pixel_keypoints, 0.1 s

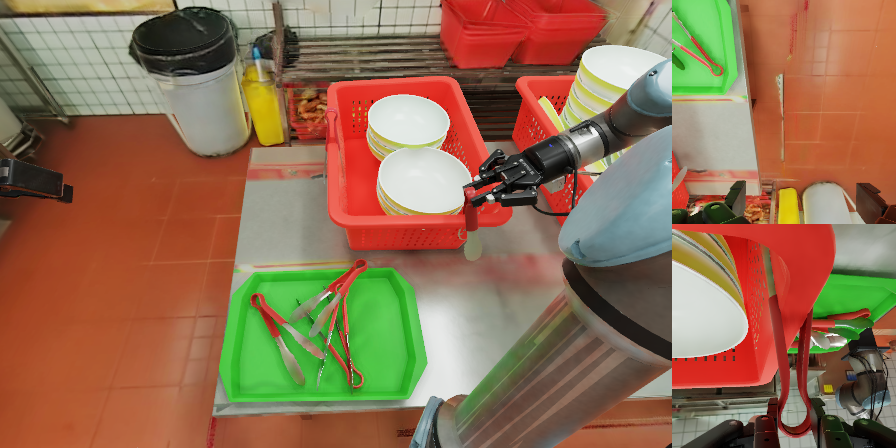R 267 -57 642, -88 42 23, 20 75 -63, 29. L -390 -36 427, -1 13 99, -100 3 -1, 88. Camera 745, 0 -60 -80

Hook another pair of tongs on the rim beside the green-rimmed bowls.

R698414500634450489639464512 L115418504164460503244458502
